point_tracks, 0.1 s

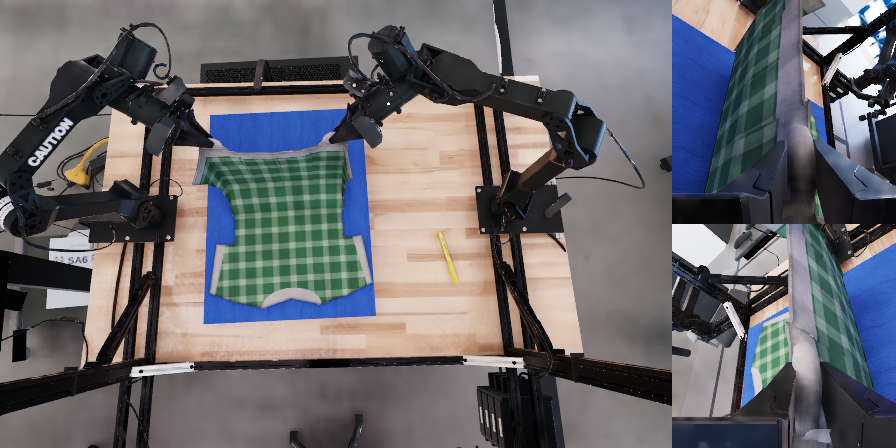R -2 -169 775, -79 50 35, -1 -59 81, 12. L -250 -159 776, 83 43 34, 5 56 -82, 12. Camera 1014, -1 -24 -97
0: (386.1, 100.1, 0.732)
1: (335.0, 140.9, 0.762)
2: (334.9, 134.2, 0.787)
10: (147.6, 110.2, 0.735)
11: (206.8, 146.1, 0.763)
12: (210.3, 139.7, 0.789)

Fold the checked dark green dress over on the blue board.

0: (381.8, 94.5, 0.785)
1: (334.1, 130.7, 0.825)
2: (334.0, 126.2, 0.841)
10: (159.3, 103.6, 0.786)
11: (215.7, 135.4, 0.825)
12: (217.4, 130.9, 0.841)
